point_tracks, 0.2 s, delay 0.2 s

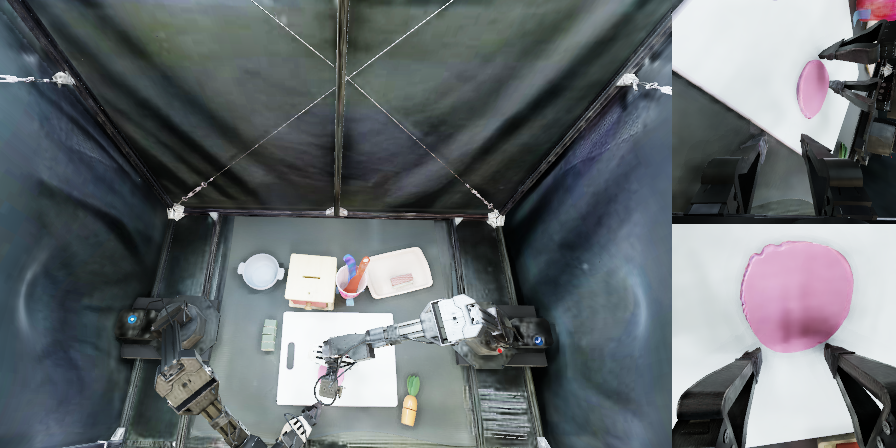R -4 419 1135, -3 48 88, -98 -17 6, 52. L -57 534 1070, 57 -21 80, 48 -70 -52, 33. Camera 1221, 1 -45 -89
0: (335.8, 352.4, 1.030)
1: (346.3, 361.4, 1.133)
2: (323.3, 357.0, 1.138)
10: (288.9, 434.5, 0.974)
11: (320.6, 403.0, 1.056)
12: (312.4, 411.1, 1.084)

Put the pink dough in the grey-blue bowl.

0: (331.0, 361.7, 1.018)
1: (342.8, 369.0, 1.121)
2: (319.2, 366.4, 1.124)
10: (289.0, 434.4, 0.980)
11: (320.6, 403.0, 1.061)
12: (312.2, 411.3, 1.090)
